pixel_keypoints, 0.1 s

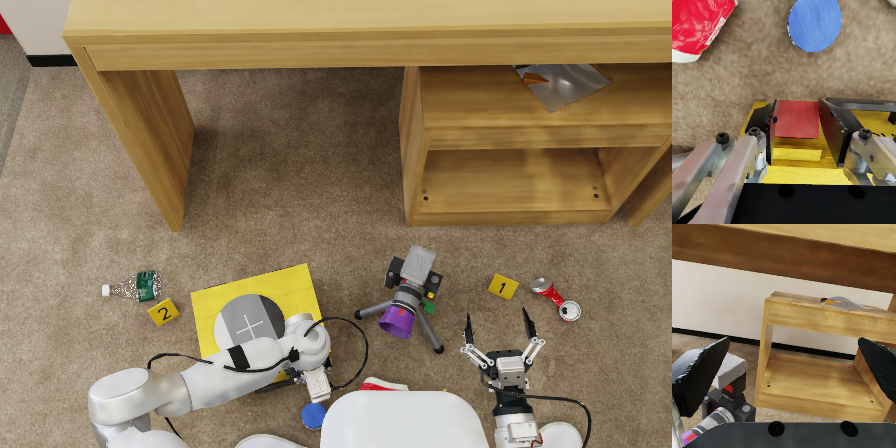R 293 157 1112, -5 -91 40, 99 -11 -11, 98. L -55 371 1449, 0 43 90, -96 25 -12, 36. Camera 1581, -1 -47 -88

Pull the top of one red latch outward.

L475714500467735500487726500
